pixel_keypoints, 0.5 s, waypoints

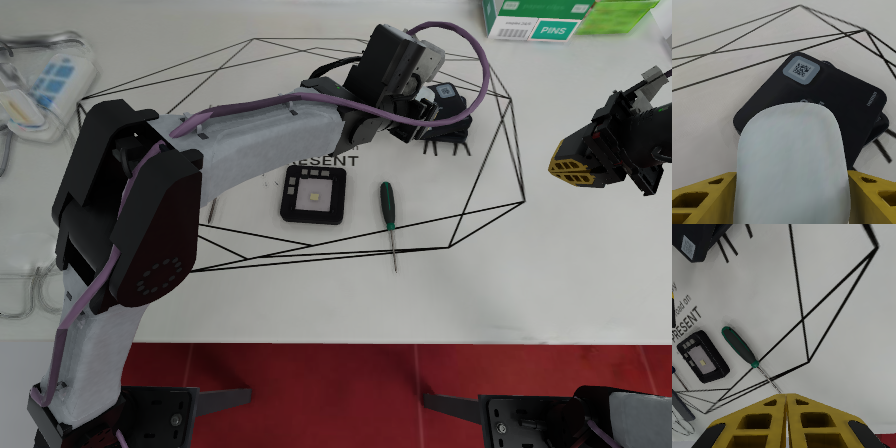R 292 -75 452, -39 15 91, 71 67 20, 0. L 126 -203 591, 51 -33 79, 78 58 -26, 51. Camera 555, 0 -41 -91

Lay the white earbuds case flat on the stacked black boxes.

R840363498 L566325540600327536587314520
